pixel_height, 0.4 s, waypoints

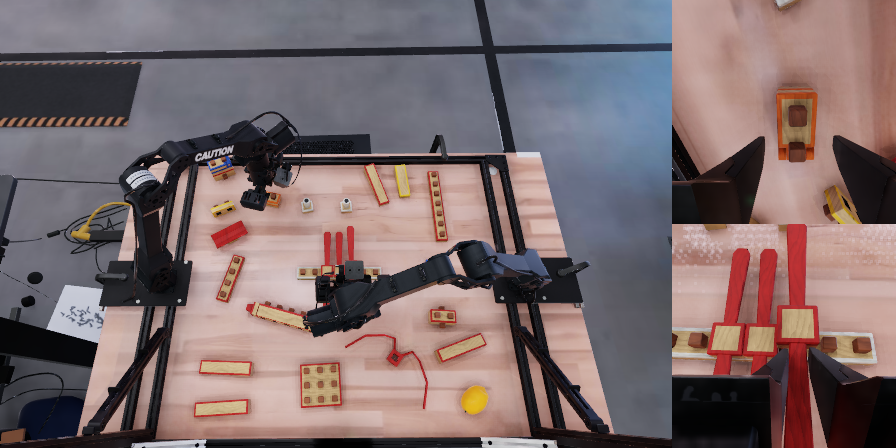R 40 960 296, -2 76 65, 100 0 2, 13. L -195 964 545, 0 100 0, -24 0 -97, 49. Camera 1024, 0 91 42, 100 0 0

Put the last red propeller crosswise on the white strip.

R352279056499500499487 L266192060500500500501
